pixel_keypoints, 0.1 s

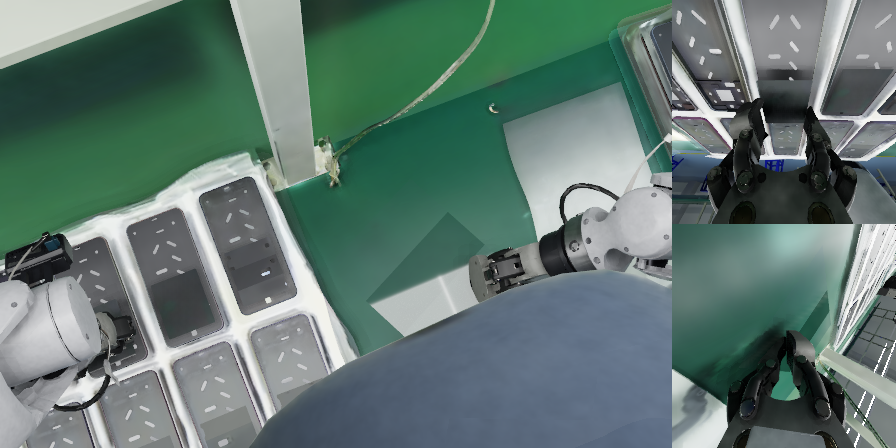R 174 74 1063, -68 31 66, -70 -1 -72, 0. L -273 140 1005, -2 17 99, 93 -37 8, 52. Camera 1068, 0 -18 -98

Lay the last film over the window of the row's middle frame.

R723554505648595506638596507 L241670500296659500242692501
